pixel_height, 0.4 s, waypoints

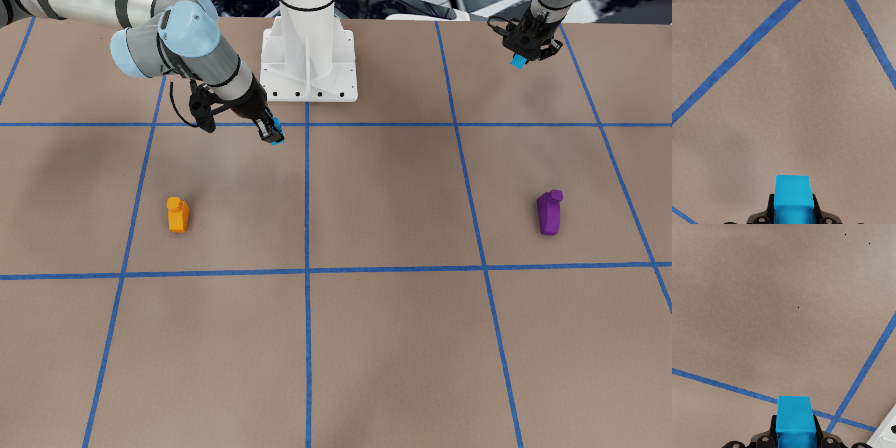R -104 675 515, 33 94 12, -34 0 94, 31. L 518 676 780, 22 94 27, -78 1 63, 32. Camera 781, 4 92 40, 100 -5 0

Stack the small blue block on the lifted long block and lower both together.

R274131114501503500469 L514060111500484500468
